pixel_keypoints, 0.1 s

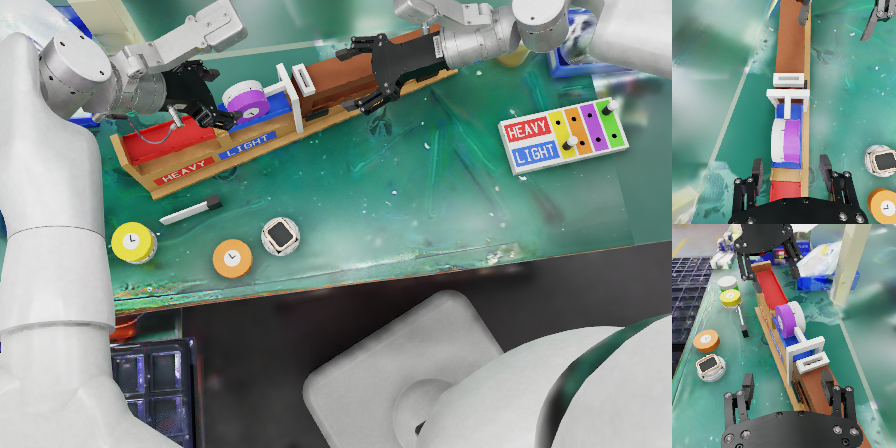R 20 -201 820, -90 20 38, -11 -97 23, 70. L -157 -174 804, 44 -14 89, 50 86 -11, 60. Camera 948, 0 -22 -97

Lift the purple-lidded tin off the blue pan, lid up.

R598244500518330500511239501 L329295510400343509377273510
